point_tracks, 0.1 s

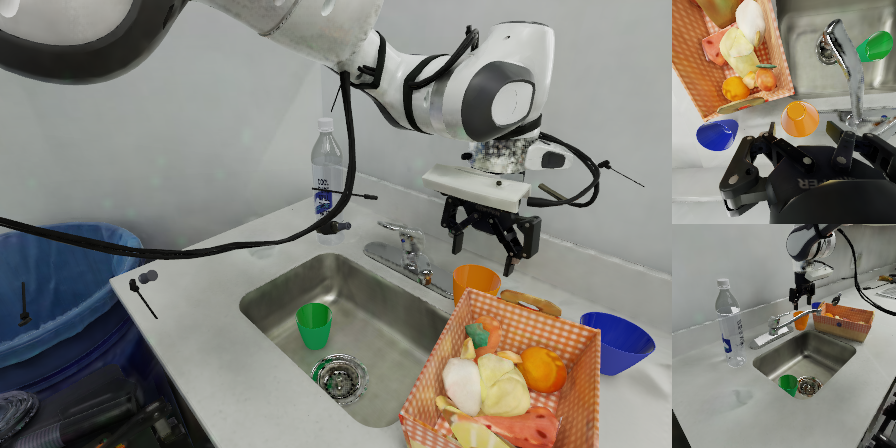R 241 66 587, 3 89 45, -64 -32 69, 87. Camera 614, -3 -87 -49
0: (492.5, 196.5, 0.534)
1: (512.6, 277.3, 0.550)
2: (452.5, 251.3, 0.624)

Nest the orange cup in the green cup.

0: (492.4, 199.0, 0.536)
1: (510.8, 278.1, 0.558)
2: (450.9, 251.0, 0.629)
